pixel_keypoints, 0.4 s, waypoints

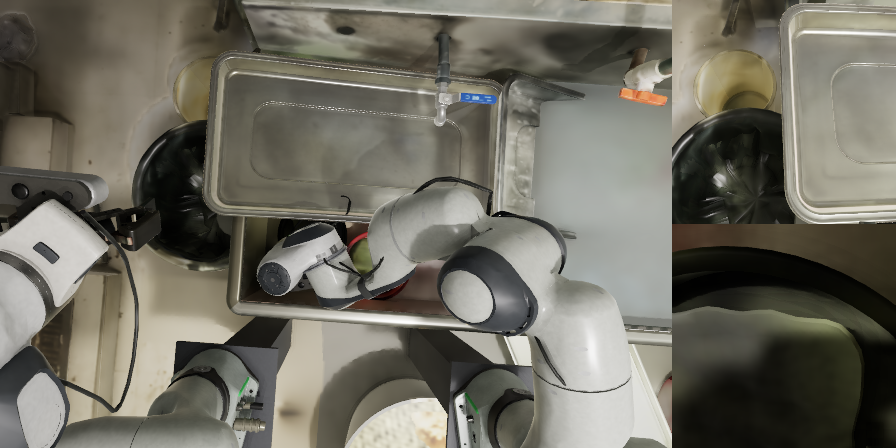R -74 36 1150, 12 -19 97, -97 20 16, 87. L -290 -31 563, 3 -42 91, 100 10 1, 88. Camera 1222, 0 -5 -100

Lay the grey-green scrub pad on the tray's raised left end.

R466536517495513515455525515
